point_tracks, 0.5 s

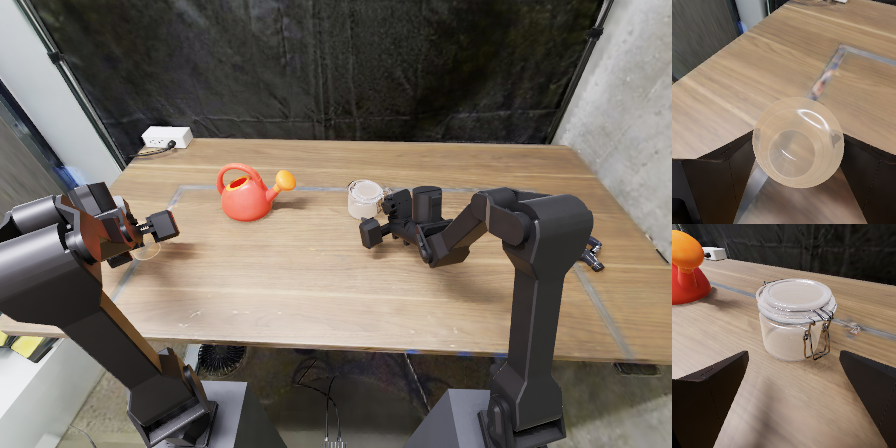R 109 -25 808, -46 -30 84, 86 -37 34, 85. L -461 28 739, -34 -1 94, 88 -34 32, 62. Camera 612, 0 -69 -72
0: (409.8, 229.2, 0.708)
1: (361.5, 221.8, 0.790)
2: (395.5, 207.1, 0.827)
10: (122.5, 238.9, 0.627)
11: (156.0, 230.1, 0.752)
12: (117.8, 242.6, 0.726)

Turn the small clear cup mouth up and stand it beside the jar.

10: (117.0, 233.3, 0.605)
11: (151.8, 225.2, 0.731)
12: (113.5, 237.5, 0.705)
